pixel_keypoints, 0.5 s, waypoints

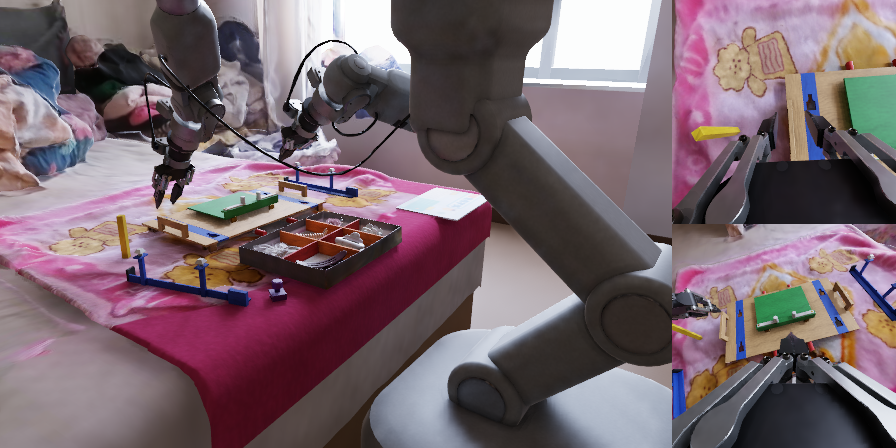R -133 -155 1278, -50 47 73, 78 -12 61, 0. L -402 -50 1262, -39 71 58, 61 -27 74, 37. Camera 466, 0 -94 -33

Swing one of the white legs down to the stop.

R465373499440416501447415501 L342410500340464498322472502
